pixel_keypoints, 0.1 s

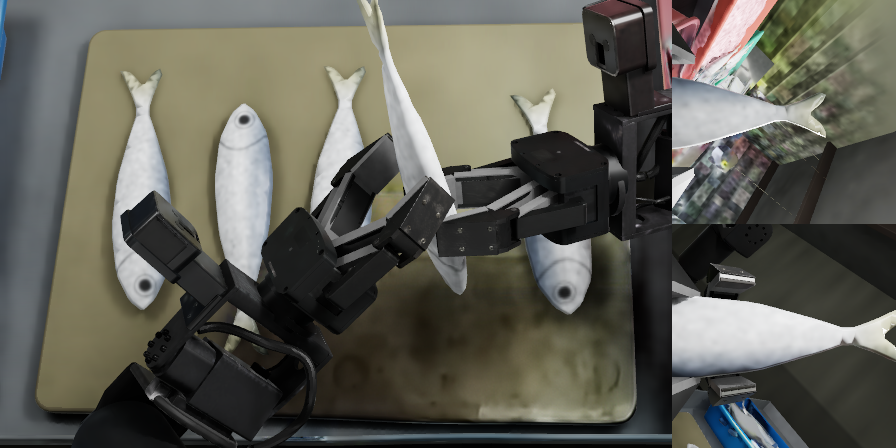R 70 -5 635, -96 24 -17, -26 -40 88, 55. L 55 -38 612, 69 -71 -13, 26 41 -87, 76. Camera 1624, -10 -30 -95

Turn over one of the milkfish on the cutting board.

R748429499616517503581461493 L466593500609448503562377497
